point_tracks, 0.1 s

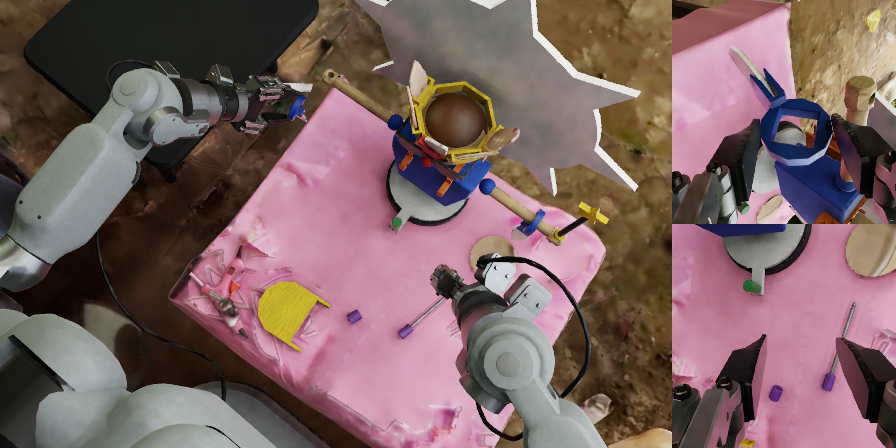R 176 84 1076, -7 -19 98, 79 58 17, 48. L -75 -200 1195, 65 -10 75, 47 -72 -50, 46. Camera 1275, 0 -26 -97
0: (470.9, 302.4, 0.958)
1: (433.6, 266.1, 1.070)
2: (467.4, 291.2, 1.082)
10: (239.1, 104.3, 1.104)
11: (300.8, 90.7, 1.178)
12: (283.8, 121.8, 1.211)

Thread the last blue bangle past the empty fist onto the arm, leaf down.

0: (470.8, 302.3, 0.959)
1: (433.4, 266.0, 1.070)
2: (467.3, 291.2, 1.082)
10: (238.4, 80.1, 1.114)
11: (294.1, 85.2, 1.200)
12: (288.8, 95.0, 1.209)
